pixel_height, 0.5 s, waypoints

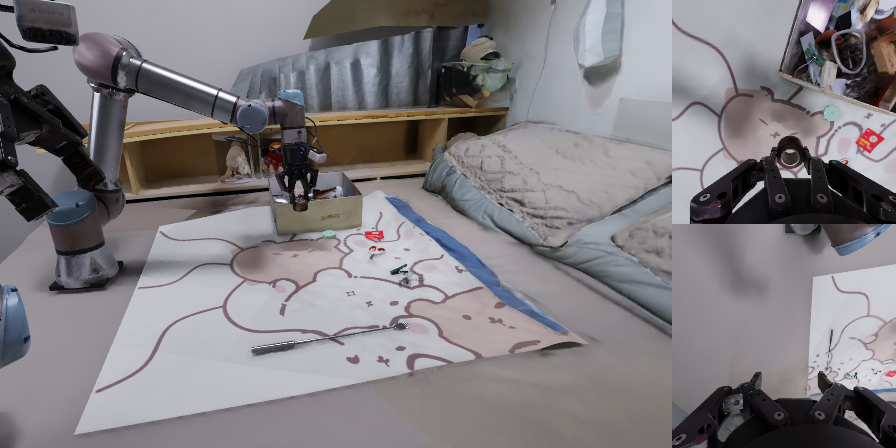R -238 102 332, 48 88 7, -13 0 99, 88. L -113 352 1121, 7 99 -14, 84 2 55, 43. Camera 522, 0 36 93, 100 0 0

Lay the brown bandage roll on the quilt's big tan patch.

L296233082498512496460
